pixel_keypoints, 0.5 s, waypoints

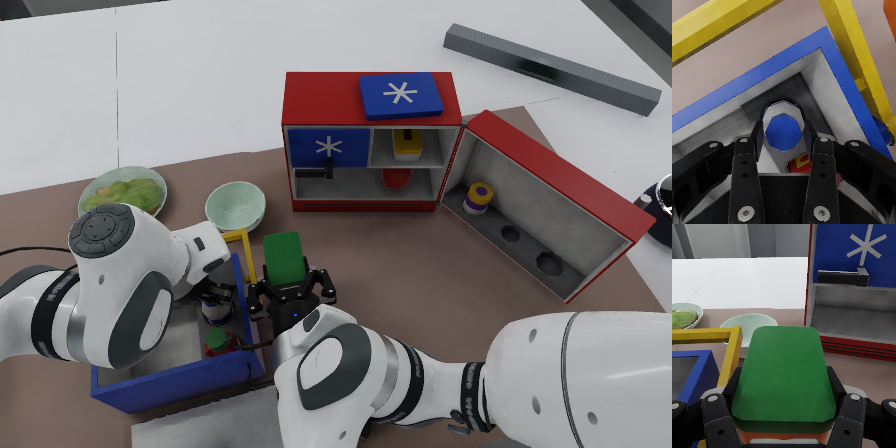R -89 75 755, -23 -59 77, 97 -18 14, 67. L -227 131 776, 6 37 93, 97 19 -14, 43. Camera 834, 0 -55 -83

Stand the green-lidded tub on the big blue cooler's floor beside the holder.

R468641488446564493472557484 L350583503393614502358601503
